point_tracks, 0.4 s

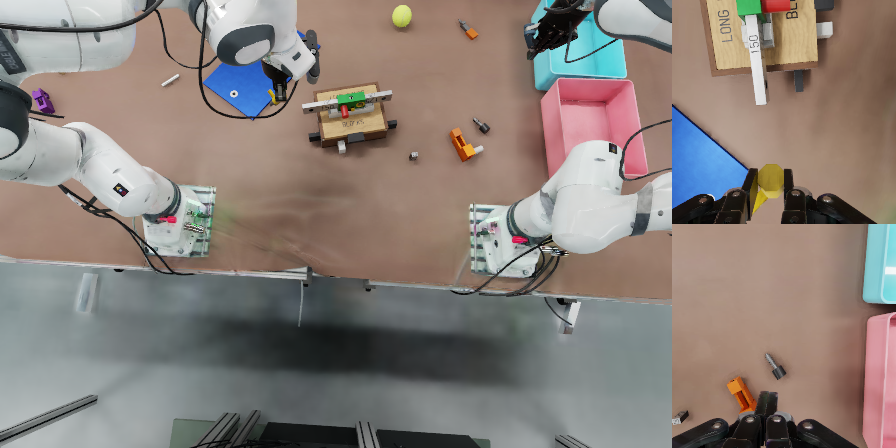R 507 -438 860, -2 20 98, 100 6 1, 1. L -149 -350 899, -10 17 98, 10 98 -16, 22. Camera 1035, 0 -22 -98
0: (565.0, 16.4, 0.742)
1: (528.8, 53.9, 0.860)
2: (536.7, 54.4, 0.860)
10: (277.3, 66.2, 0.781)
11: (281.3, 101.4, 0.895)
12: (280.2, 87.1, 0.902)

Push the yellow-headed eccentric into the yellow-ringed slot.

0: (563.5, 15.2, 0.744)
1: (528.4, 53.6, 0.861)
2: (536.1, 54.0, 0.861)
10: (292.8, 80.8, 0.772)
11: (299.4, 99.4, 0.892)
12: (300.9, 91.6, 0.890)
